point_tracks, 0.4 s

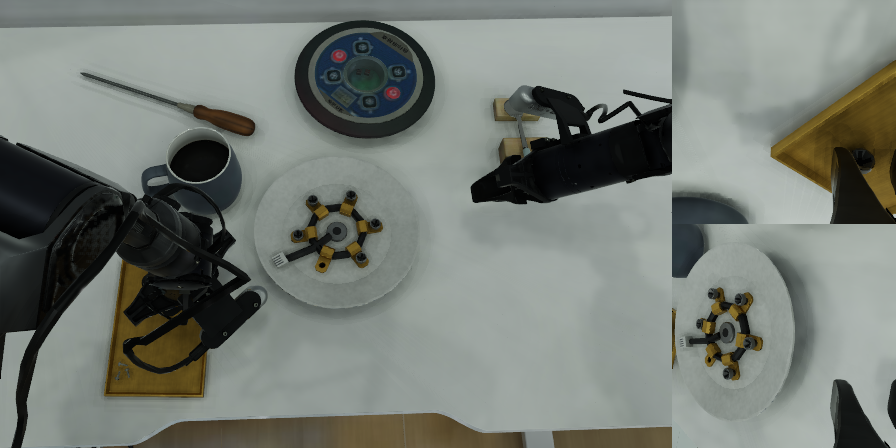R 184 -41 870, -66 19 73, 74 -4 67, 26. L -188 76 884, -21 23 95, -71 63 -31, 27. Camera 863, 2 -41 -91
0: (580.3, 164.5, 0.783)
1: (478.4, 190.0, 0.855)
2: (501.1, 189.7, 0.886)
10: (182.0, 270.0, 0.770)
11: (166.2, 299.2, 0.877)
12: (196.3, 273.9, 0.892)

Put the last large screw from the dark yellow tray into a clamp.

0: (580.3, 164.3, 0.783)
1: (478.2, 189.7, 0.855)
2: (501.2, 189.4, 0.886)
10: (182.1, 269.4, 0.775)
11: (167.2, 298.9, 0.882)
12: (197.3, 273.1, 0.897)
